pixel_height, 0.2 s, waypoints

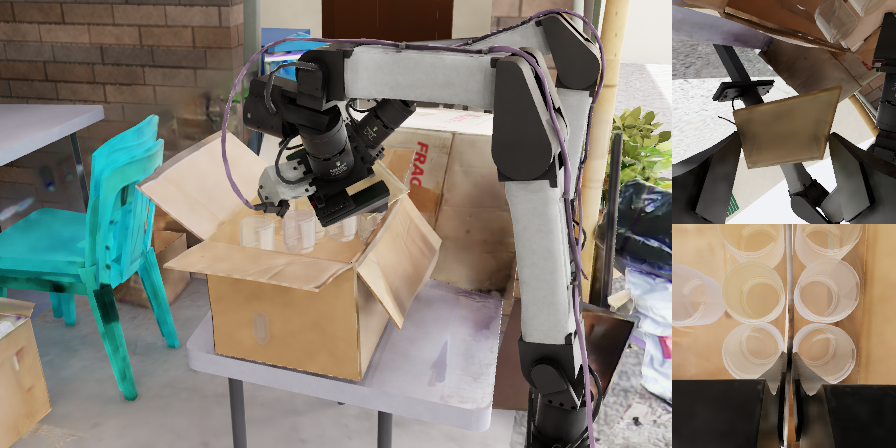R 16 460 1286, -66 72 19, 29 1 96, 4. L 41 361 983, 17 78 60, -41 -50 76, 76. Camera 693, 0 39 92, 100 1 0

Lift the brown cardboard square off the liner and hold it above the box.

R345181235504498504496 L366187333500500500494
